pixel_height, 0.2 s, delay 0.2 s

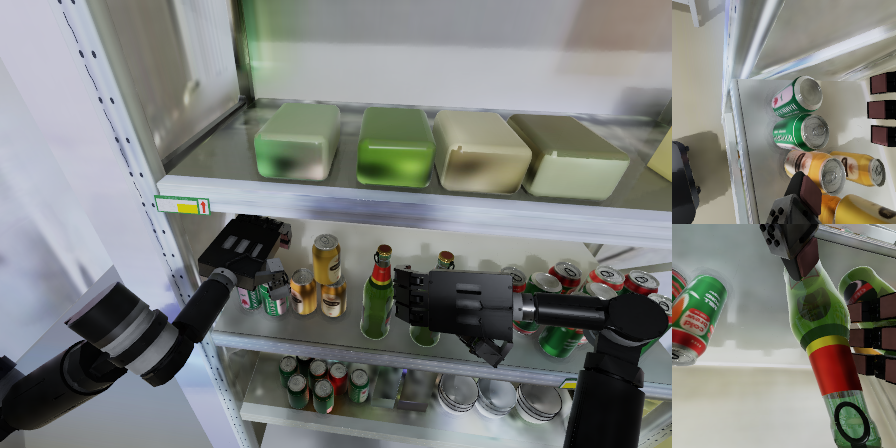R 227 548 439, -37 93 -3, -49 -17 85, 83, tips -31 89 162, -6 177 200, -8 201 176, -6 219 146. L -138 523 511, 79 50 34, 49 -20 -85, 105, tips -29 -94 161, 26 -205 204, 19 -229 178, 19 -247 147. Base. Camera 685, 1 59 81, 100 -1 0

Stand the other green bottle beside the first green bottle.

R451322193505489515499i500500500m501500500 L272277161500500500499t500500500i500500500m500500500r500500500 B500500501
